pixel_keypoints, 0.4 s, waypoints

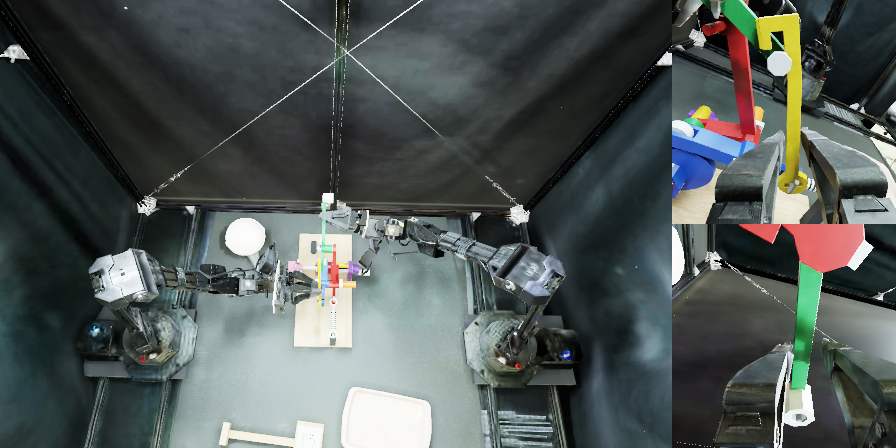R -30 -19 1094, -99 -11 1, 1 -17 -99, 21. L -44 164 1110, 100 2 1, 0 61 -79, 12. Camera 1249, 2 -43 -90

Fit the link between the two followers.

R535497500488491497488487504 L424595500470606495471586504
